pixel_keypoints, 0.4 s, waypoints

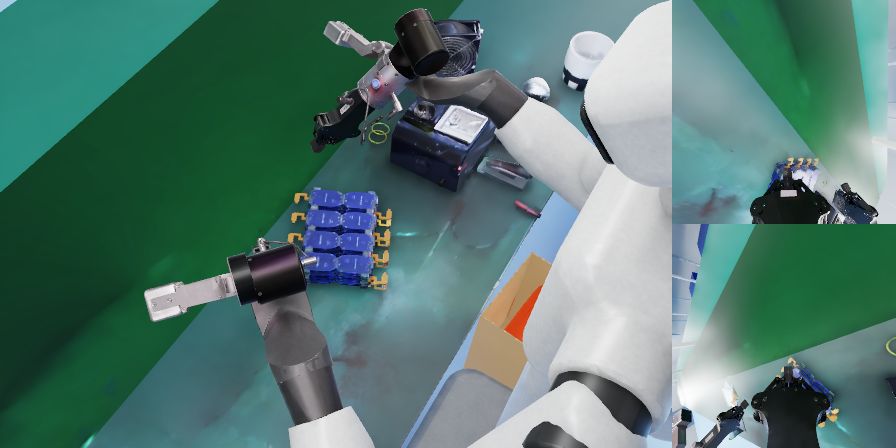R -30 -131 1227, -62 51 60, 70 2 71, 0. L -100 75 1101, -10 7 99, -29 -96 4, 0. Camera 1040, -1 -58 -82

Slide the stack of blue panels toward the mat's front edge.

R528320506478391500487395499 L449567511447560511454577511
